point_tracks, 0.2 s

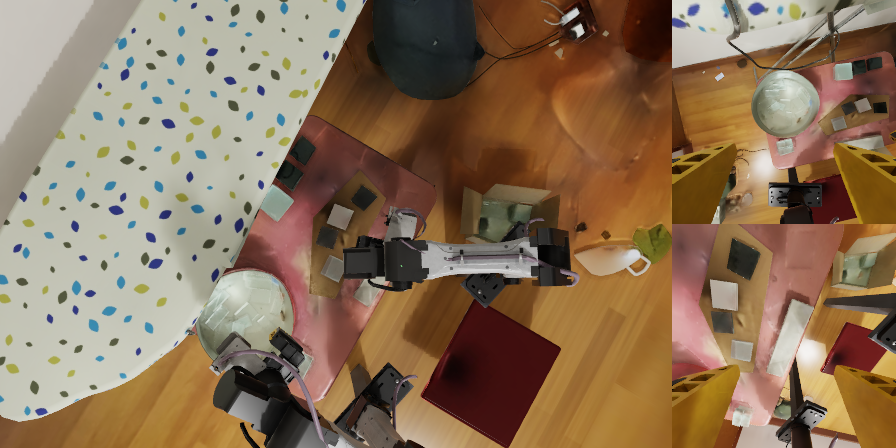R 112 70 1161, 1 0 100, 97 23 -1, 94. L -145 242 976, -36 -24 90, 67 -73 7, 94. Camera 1304, 1 -10 -99
0: (394.3, 261.1, 1.041)
1: (362.7, 251.1, 1.162)
2: (415.1, 263.3, 1.161)
10: (271.5, 394.9, 0.867)
11: (276.5, 335.6, 0.979)
12: (232.6, 383.7, 0.972)

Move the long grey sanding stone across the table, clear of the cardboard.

0: (389.3, 265.8, 1.073)
1: (360.6, 254.9, 1.194)
2: (409.5, 274.0, 1.190)
